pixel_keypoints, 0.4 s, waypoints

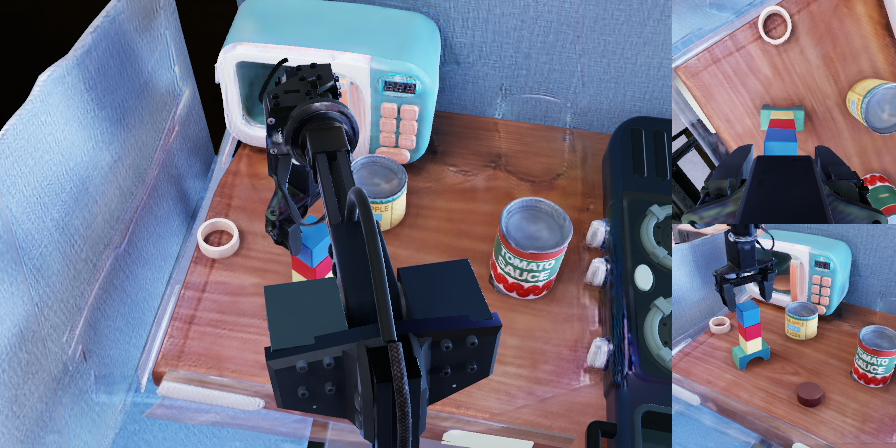R -22 -5 750, -1 59 81, 63 -62 47, 55. Camera 730, 0 -60 -80

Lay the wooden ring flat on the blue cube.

R395320575388498565421404571
